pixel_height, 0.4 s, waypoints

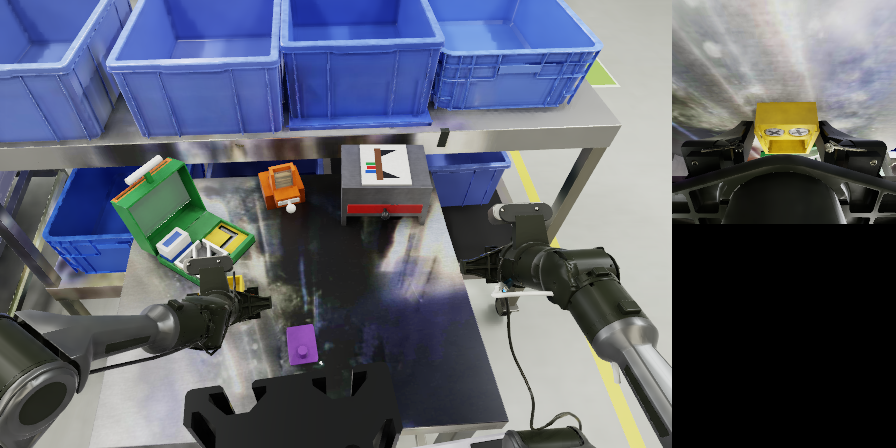R 261 579 424, -4 76 65, -100 0 -6, 27. L -194 715 430, -8 78 62, -99 0 -12, 64. Camera 739, 0 76 66, 100 0 0

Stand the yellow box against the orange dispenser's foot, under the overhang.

R499261160500500500499 L227303022500498500452
